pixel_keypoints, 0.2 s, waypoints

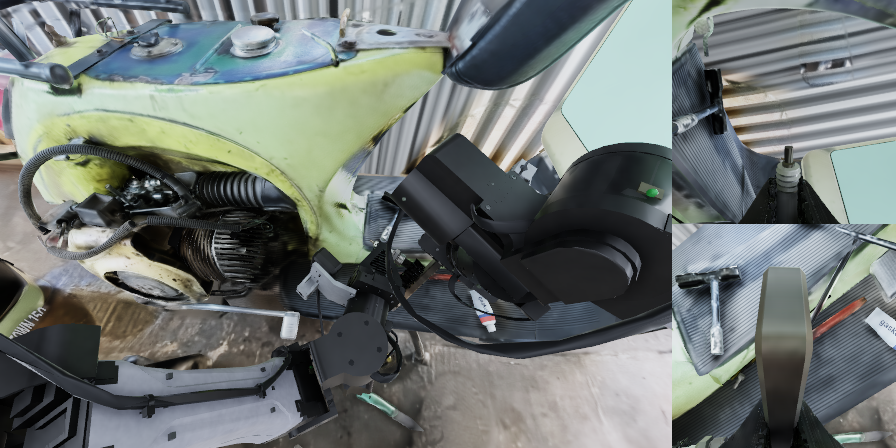R 168 32 382, 21 2 98, 75 64 -18, 11. L 73 44 431, 31 -74 59, 20 -56 -80, 11. Camera 553, 0 -61 -79

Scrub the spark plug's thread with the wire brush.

R650540501618523497629536502 L517666541537559563532567538
